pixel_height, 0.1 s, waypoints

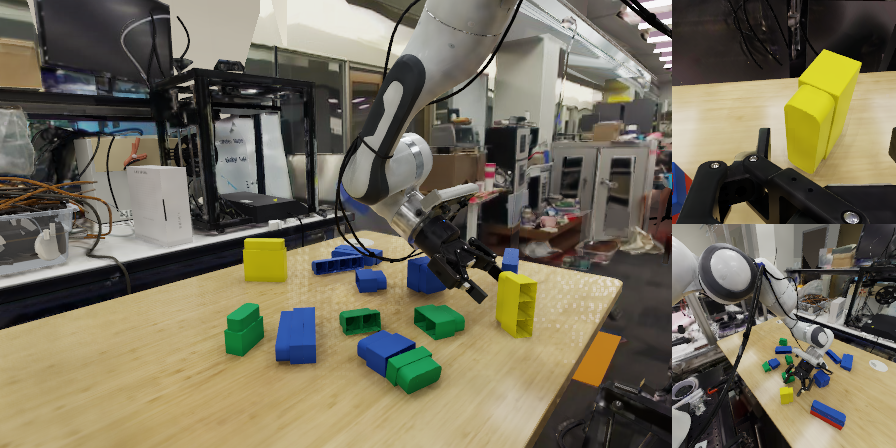R 270 254 608, 60 53 -59, -72 5 -69, 87. Camera 316, 0 21 98, 100 1 0

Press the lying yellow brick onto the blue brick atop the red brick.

R502287070503526503501
